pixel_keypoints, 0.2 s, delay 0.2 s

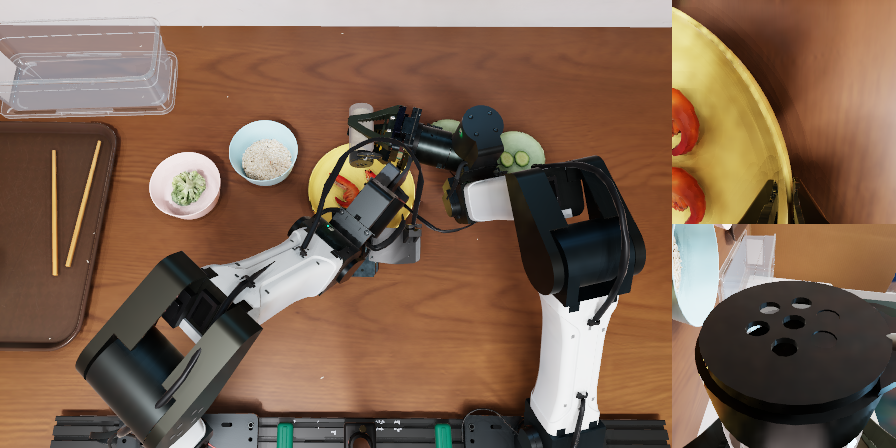R 32 -151 748, -96 -27 8, -2 -24 -97, 37. L 46 24 806, 23 -6 97, 1 100 6, 6. Camera 790, 0 -34 -94

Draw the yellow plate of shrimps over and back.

R609374491534346468535337516 L512533500527531500527512500
